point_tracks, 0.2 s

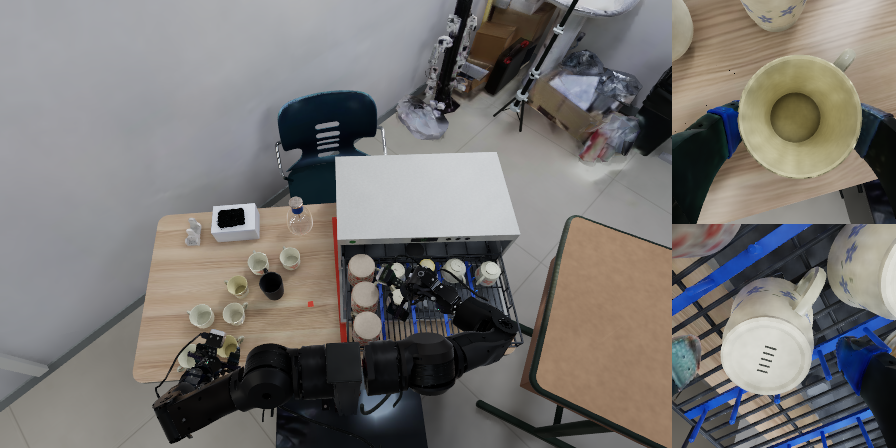R 192 226 1176, -14 41 90, 49 -76 42, 85. L -328 373 1186, 18 -18 97, 97 21 -14, 62. Camera 1263, -2 -49 -87
0: (412.2, 288.9, 1.068)
1: (392.2, 314.2, 1.154)
2: (406.8, 284.7, 1.198)
10: (208.5, 367.9, 1.070)
11: (240.6, 350.3, 1.181)
12: (215.6, 343.4, 1.192)

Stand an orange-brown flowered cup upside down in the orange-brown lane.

0: (412.7, 288.8, 1.066)
1: (392.5, 314.3, 1.152)
2: (407.3, 284.6, 1.197)
10: (208.5, 367.9, 1.070)
11: (234.3, 348.5, 1.184)
12: (221.8, 345.1, 1.189)
